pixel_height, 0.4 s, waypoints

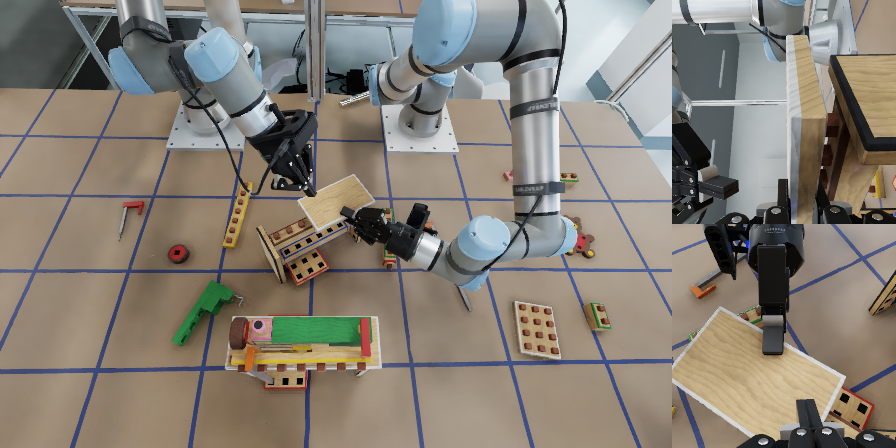R -32 550 395, 47 86 -21, -42 1 -91, 0. L 50 623 384, -89 0 46, 0 100 1, 17. Camera 809, 4 87 50, 100 -4 0

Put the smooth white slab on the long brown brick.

R319193251500503503500 L346214186500500500483
